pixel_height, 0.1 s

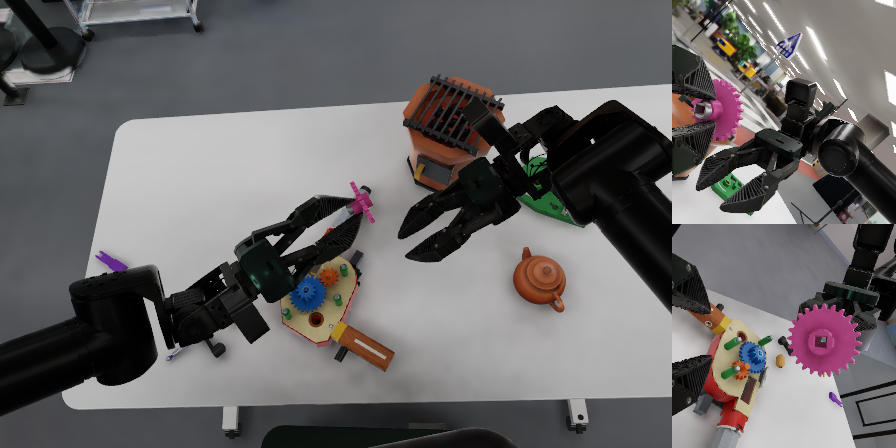R 45 697 285, -81 45 -38, -19 40 90, 39. L -34 614 308, 83 0 56, 41 69 -59, 21. Camera 854, -8 90 42, 100 9 0

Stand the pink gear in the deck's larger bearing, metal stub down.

R414230178485508508501 L351209239500500500479
